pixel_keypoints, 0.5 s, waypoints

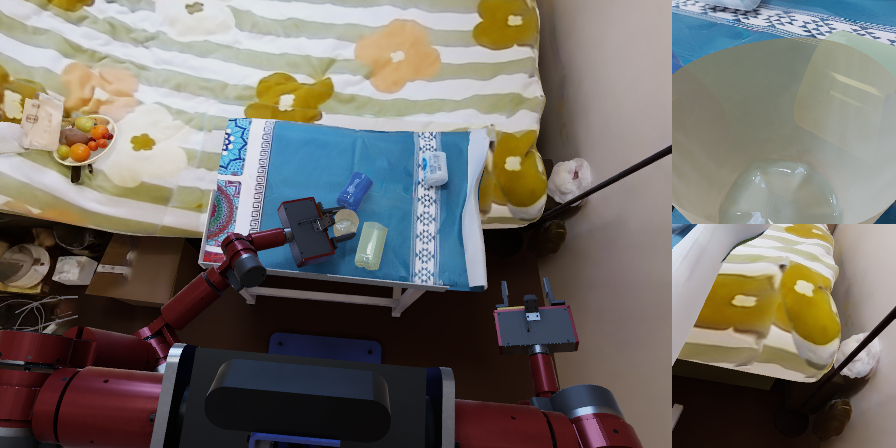R 419 140 1042, 8 -77 63, 96 -12 -27, 78. L 19 -1 1141, 86 -18 48, 35 89 -29, 59. Camera 1154, 1 -31 -95

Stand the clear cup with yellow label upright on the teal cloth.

L464514502515527500501474504
